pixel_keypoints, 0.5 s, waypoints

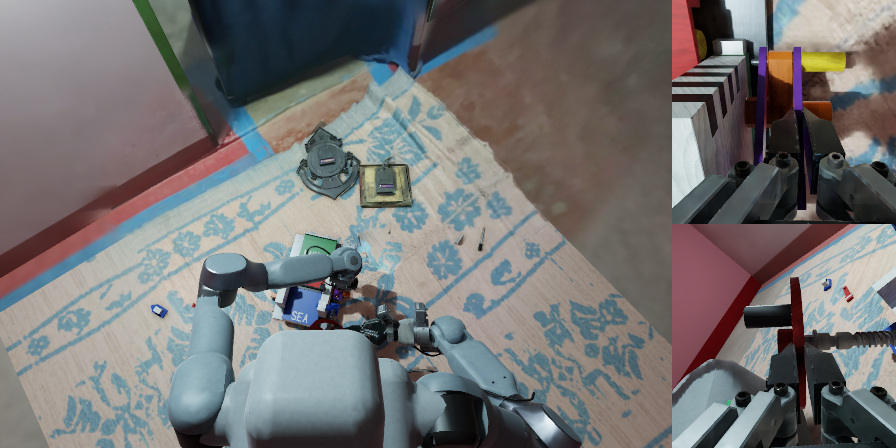R 21 311 1260, -98 3 18, 15 -42 90, 7. L 25 224 1500, 0 38 93, 97 21 -8, 5. Camera 1555, 0 -35 -94

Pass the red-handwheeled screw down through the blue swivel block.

R548657507507660510508654504 L508583500510596500505595500
